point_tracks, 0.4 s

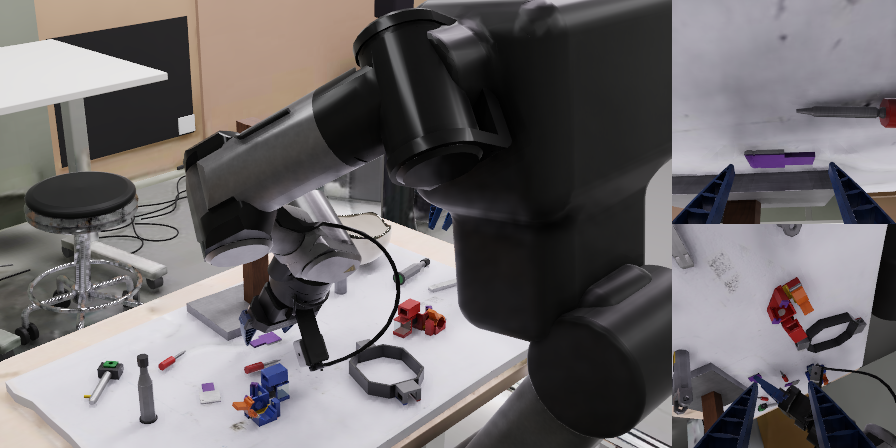R 175 -3 1549, -41 90 -16, 44 4 -90, 38. L -112 176 1481, -32 59 74, -82 23 -53, 67. Camera 768, 0 -92 -40
0: (467.1, 159.2, 1.568)
1: (430.6, 221.5, 1.575)
2: (449.1, 222.7, 1.523)
10: (287.7, 293.3, 1.392)
11: (243.4, 340.5, 1.458)
12: (289.6, 324.9, 1.504)

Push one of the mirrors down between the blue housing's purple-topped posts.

0: (467.1, 159.1, 1.568)
1: (430.6, 221.5, 1.575)
2: (449.2, 222.7, 1.523)
10: (286.6, 296.0, 1.398)
11: (242.6, 342.9, 1.465)
12: (288.7, 327.3, 1.511)
